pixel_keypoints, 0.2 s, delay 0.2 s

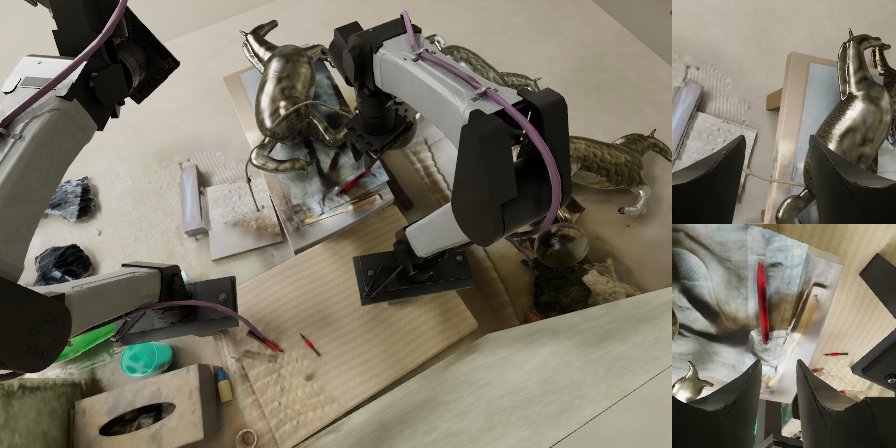R 56 -123 695, 15 29 94, 65 69 -32, 25. L -297 -259 607, -23 -54 81, 78 -60 -18, 47. Camera 946, 0 -38 -93

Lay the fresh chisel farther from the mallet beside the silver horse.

R525352494520390497538415495 L309295500338247499308290501
